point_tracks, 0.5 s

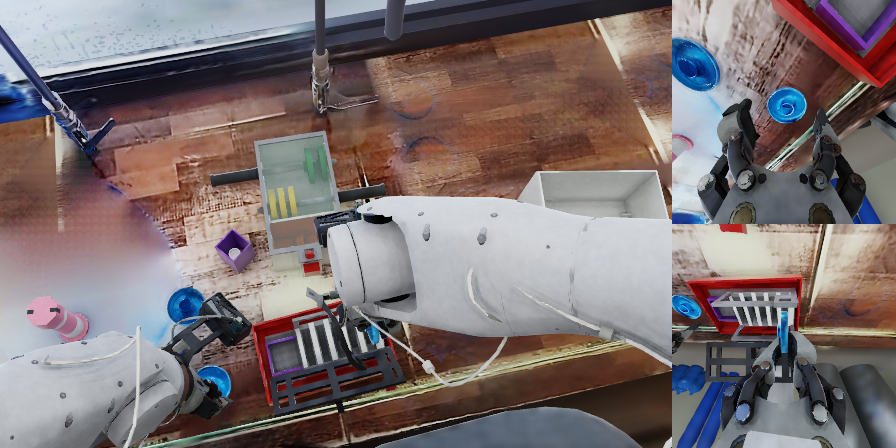R 47 125 771, -1 38 92, 97 -23 10, 9. L -187 228 842, 14 23 96, 73 63 -26, 78. Camera 898, 0 -38 -92
0: (378.5, 294.3, 0.661)
1: (361.5, 321.9, 0.770)
2: (382.3, 316.5, 0.773)
10: (171.2, 385.2, 0.726)
11: (229.0, 406.9, 0.829)
12: (183.4, 359.0, 0.854)

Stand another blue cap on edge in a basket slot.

0: (376.2, 303.4, 0.697)
1: (363.3, 327.7, 0.807)
2: (377.2, 324.0, 0.809)
10: (175.8, 388.8, 0.744)
11: (222.3, 400.0, 0.852)
12: (195.9, 372.3, 0.867)
